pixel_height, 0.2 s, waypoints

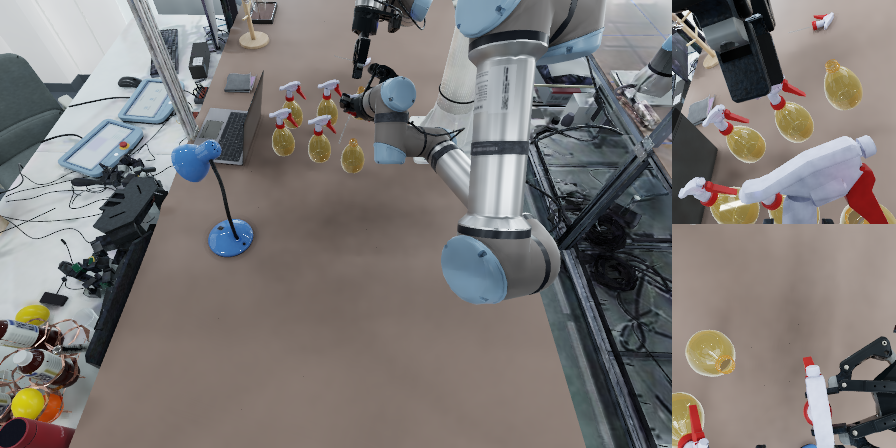R 56 654 1007, -16 80 -58, 8 -58 -81, 49. L 41 721 923, -31 67 67, 88 48 -7, 35. Camera 1009, -1 82 58, 100 1 0

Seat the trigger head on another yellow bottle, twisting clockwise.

R359075365510477521499 L354106296518480492481
